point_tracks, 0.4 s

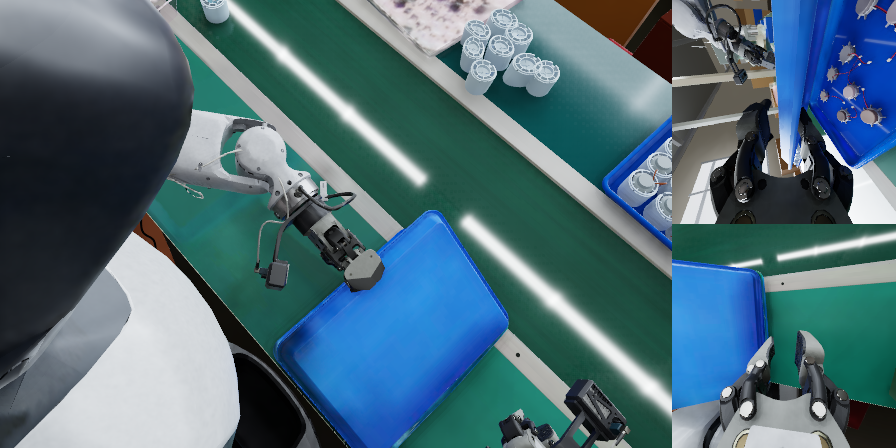R 264 281 763, 21 -16 96, 66 75 -2, 29. L 46 86 815, 65 75 -6, -15 21 97, 33. Camera 967, 0 -37 -93
0: (536.7, 476.9, 0.648)
1: (512.9, 411.4, 0.764)
2: (536.1, 438.1, 0.763)
10: (314.7, 220.7, 0.822)
11: (363.4, 283.0, 0.841)
12: (370.7, 279.2, 0.789)

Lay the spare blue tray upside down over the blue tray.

0: (536.4, 476.8, 0.648)
1: (512.5, 411.1, 0.764)
2: (536.1, 438.2, 0.763)
10: (310.5, 219.7, 0.839)
11: (351.2, 278.6, 0.888)
12: (364.7, 280.3, 0.822)
